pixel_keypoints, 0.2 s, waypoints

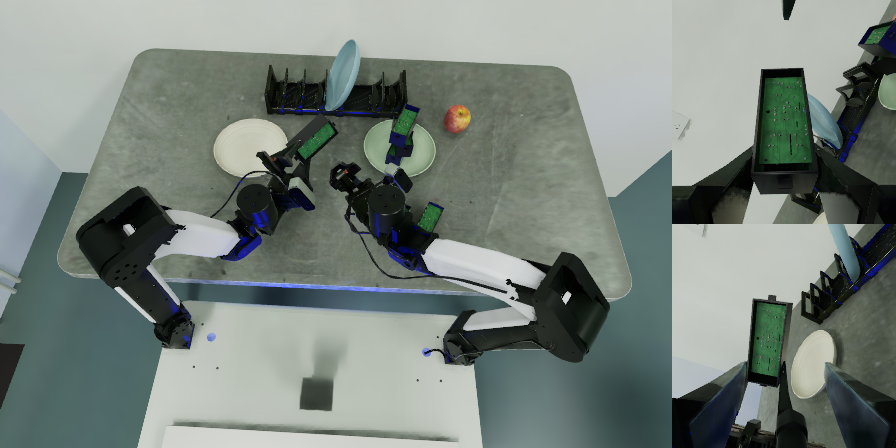R 11 -113 837, -45 -70 56, 46 36 81, 58. L -73 -154 876, 40 -84 37, 46 53 71, 40. Camera 920, 2 -46 -89

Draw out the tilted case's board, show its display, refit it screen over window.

R531472500494388464507414483 L441459485472390453467382483
